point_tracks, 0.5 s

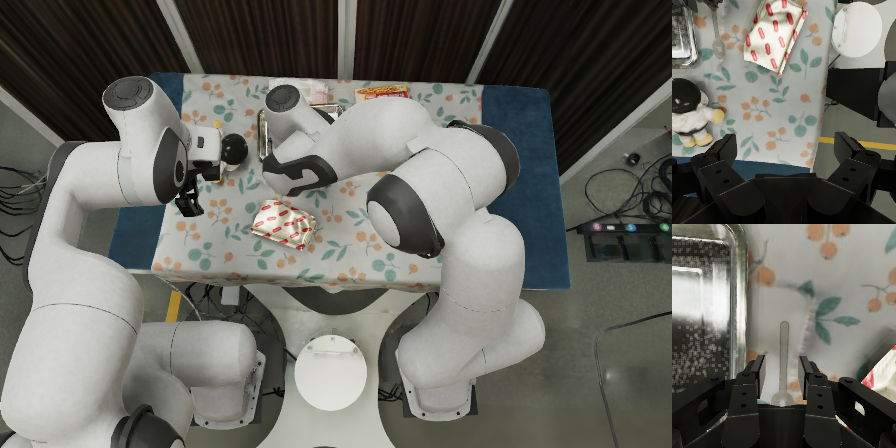R -97 -143 1213, 2 31 95, 11 94 -31, 30. L -279 -67 952, 3 35 94, 6 93 -35, 85. Camera 1171, -2 -31 -95
0: (293.9, 147.6, 1.099)
1: (298.0, 160.3, 1.221)
2: (299.7, 177.7, 1.205)
10: (179.3, 163.2, 0.839)
11: (198.1, 214.8, 0.933)
12: (200.5, 168.1, 0.970)

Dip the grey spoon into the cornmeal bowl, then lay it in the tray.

0: (296.5, 147.2, 1.098)
1: (300.2, 160.0, 1.220)
2: (302.0, 177.4, 1.205)
